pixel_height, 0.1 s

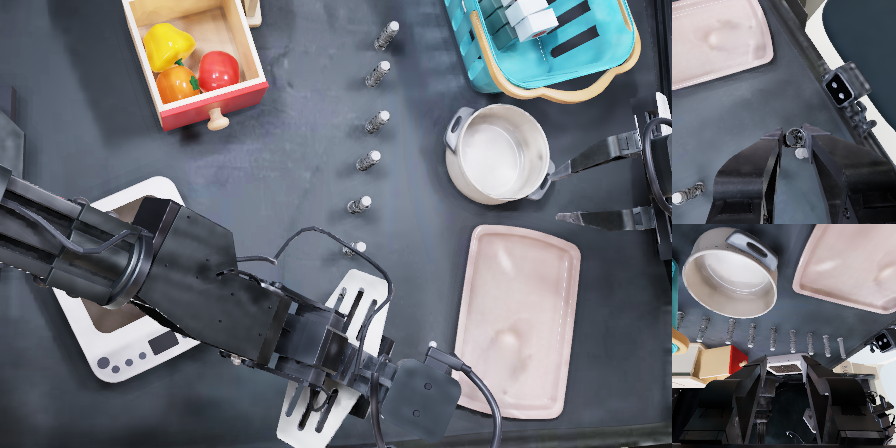R 364 565 95, -65 76 -9, 14 0 -99, 33. L 172 588 -84, 62 74 -28, -42 0 -91, 13. Camera 715, 22 97 10, 98 -22 0

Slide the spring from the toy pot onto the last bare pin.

R564196149500500500501 L377391132500502500487
